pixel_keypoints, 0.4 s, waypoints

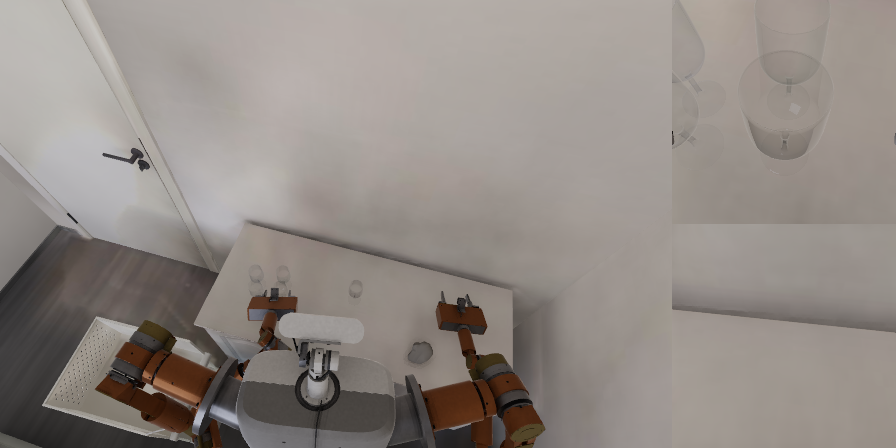R 446 272 1382, 8 -56 82, 99 12 -2, 84. L -211 251 1334, -2 -28 96, 100 1 2, 77. Camera 1416, 3 -56 -83

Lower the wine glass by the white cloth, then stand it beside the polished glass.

R624644499604604499632609499 L441622563457600557434599557
